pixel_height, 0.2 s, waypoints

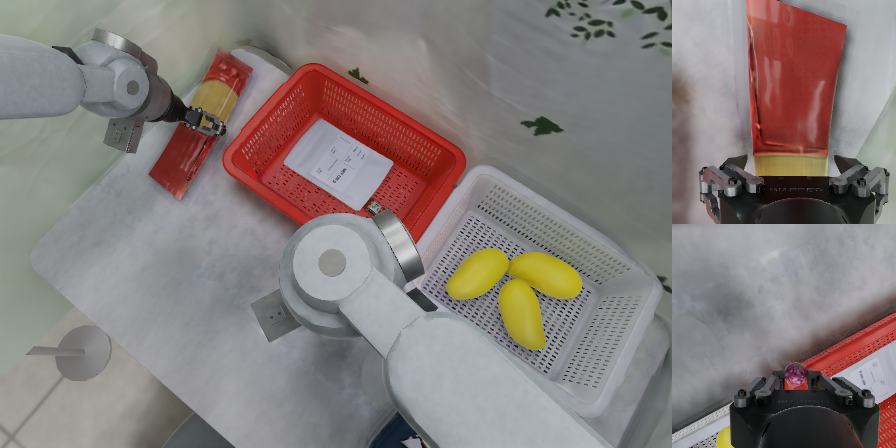R 19 611 129, 4 97 23, -47 -19 86, 25. L -261 756 455, 13 94 33, -93 0 37, 101. Camera 764, 1 95 31, 100 -1 0

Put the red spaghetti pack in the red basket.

R356230144509506499475 L203124008500500500501
